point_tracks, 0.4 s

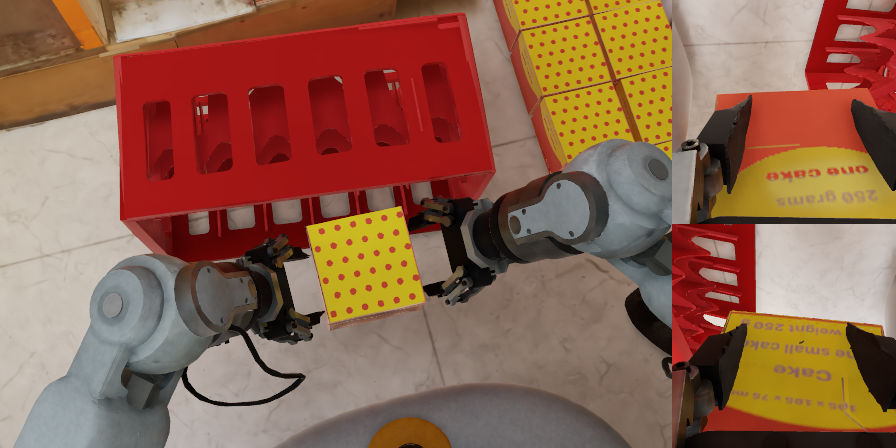R 87 40 943, -48 21 85, 23 97 -10, 62. L -26 68 939, 41 -1 91, -25 -96 10, 61. Camera 1227, 0 -23 -97
0: (481.4, 239.1, 0.841)
1: (405.2, 224.1, 0.947)
2: (422.7, 295.4, 0.939)
10: (259.3, 294.6, 0.829)
11: (303.6, 250.4, 0.943)
12: (321.4, 320.7, 0.934)

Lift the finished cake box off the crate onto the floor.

0: (474.7, 265.1, 0.892)
1: (402.6, 248.6, 0.998)
2: (419.5, 316.2, 0.990)
10: (269.7, 317.8, 0.880)
11: (312.1, 273.7, 0.993)
12: (328.6, 340.6, 0.985)
